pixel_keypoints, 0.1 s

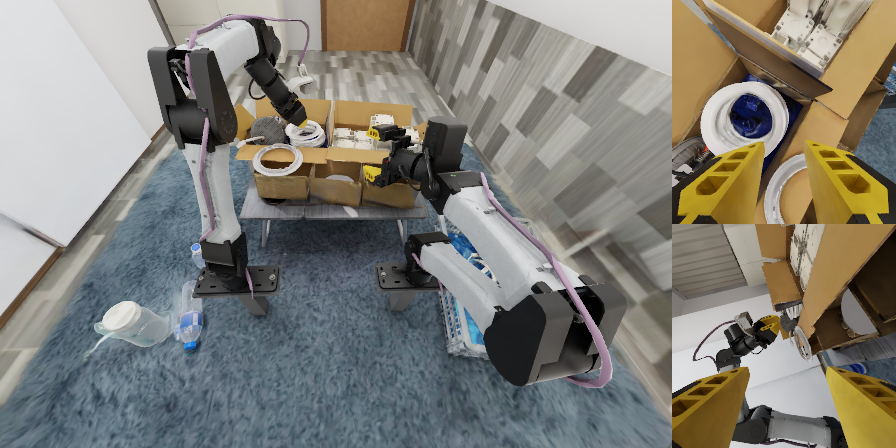R 83 -178 557, -68 -43 59, -1 82 58, 78. L -108 -309 675, 46 40 79, 47 64 -60, 39. Camera 799, 2 -61 -79

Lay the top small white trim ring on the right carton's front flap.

R570408508530353487524412494 L441298520470355523464345514
